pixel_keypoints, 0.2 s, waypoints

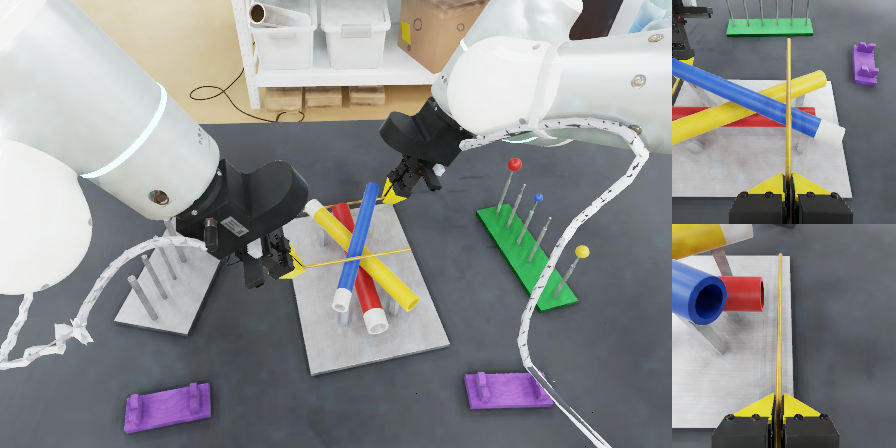R 92 -45 781, -47 66 59, -22 -73 65, 3. L -54 54 575, 49 50 72, 20 73 -65, 4. Camera 592, -1 -66 -75

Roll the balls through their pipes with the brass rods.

R598377500557466502553454498 L390453551453538547451521541
